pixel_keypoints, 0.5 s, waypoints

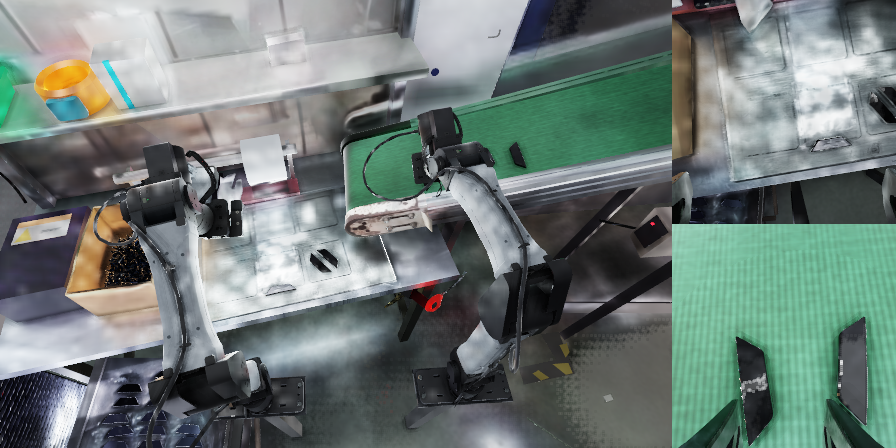R 228 -135 862, 18 -15 97, 97 -13 -20, 43. L -244 1 735, -2 11 99, 100 -8 3, 98. Camera 917, -2 -55 -83

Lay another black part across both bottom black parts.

R617401509604409507630404503 L356489500408497500346504500
